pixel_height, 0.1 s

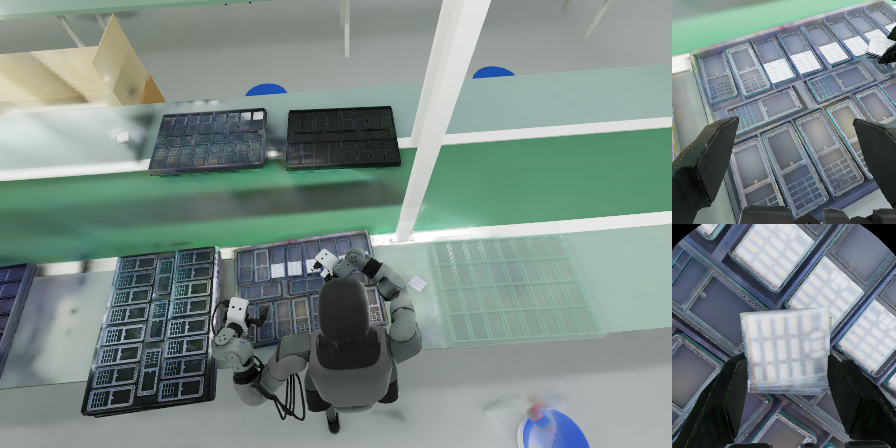R -40 1113 433, -26 94 23, 69 1 72, 52. L -280 1001 292, 25 57 79, 96 -2 -29, 82. Camera 1161, -2 87 50, 100 3 0

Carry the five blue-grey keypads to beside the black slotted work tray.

R330276035498505498488 L254306160
